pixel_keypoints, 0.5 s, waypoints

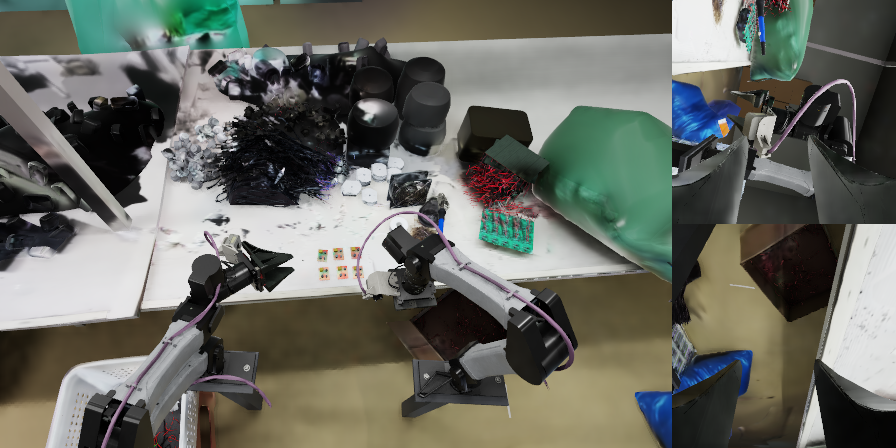R 218 185 955, -1 52 85, -10 -85 52, 54. L -116 93 885, 77 -44 46, 1 -72 -70, 45. Camera 1003, 2 -53 -85

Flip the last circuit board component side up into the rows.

R599579492590628494583587494 L407597500450543498453573503
